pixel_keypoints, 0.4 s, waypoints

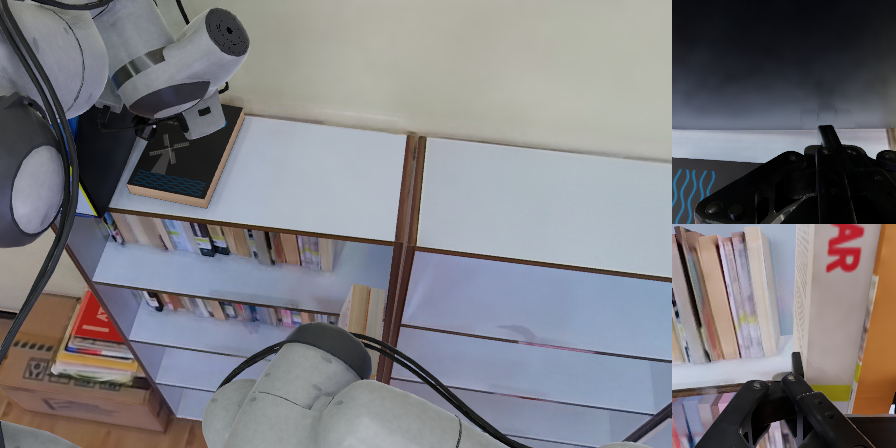R 24 255 1198, 12 -87 48, 99 15 2, 52. L -333 -175 1144, -57 21 80, 19 -90 38, 0. Camera 1210, 0 -55 -84

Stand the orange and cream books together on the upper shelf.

R509803491509701497526704494 L330304501306336500303347502
